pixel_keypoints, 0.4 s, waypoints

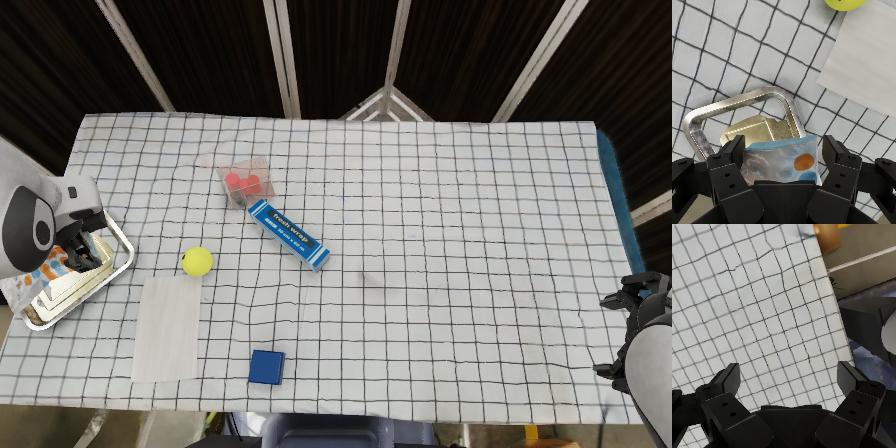R 371 155 523, -1 37 93, -34 87 -35, 85. L -481 44 744, -11 39 91, 41 85 -32, 67. Camera 849, 0 -37 -93

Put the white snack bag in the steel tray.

R841652500 L195492567232544565228514548
